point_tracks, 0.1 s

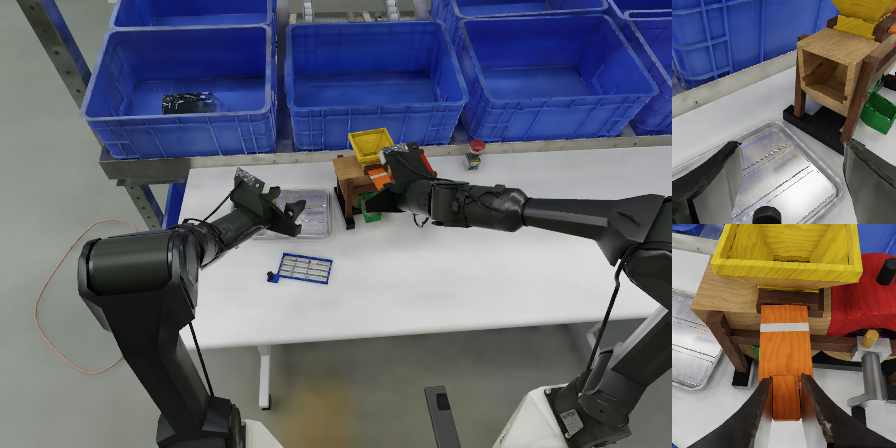R 106 -65 791, -27 -16 95, 94 -27 22, 15. L -97 -51 812, 54 -39 75, 82 45 -36, 59. Camera 733, 0 -63 -78
0: (418.0, 196.7, 0.677)
1: (381.6, 193.1, 0.787)
2: (397.8, 188.7, 0.795)
10: (246.2, 221.3, 0.722)
11: (303.7, 207.0, 0.798)
12: (273.3, 190.4, 0.826)

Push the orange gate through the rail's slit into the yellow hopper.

0: (419.7, 196.1, 0.678)
1: (386.7, 191.7, 0.790)
2: (395.9, 189.2, 0.794)
10: (246.2, 221.2, 0.722)
11: (303.7, 206.9, 0.798)
12: (273.2, 190.2, 0.826)
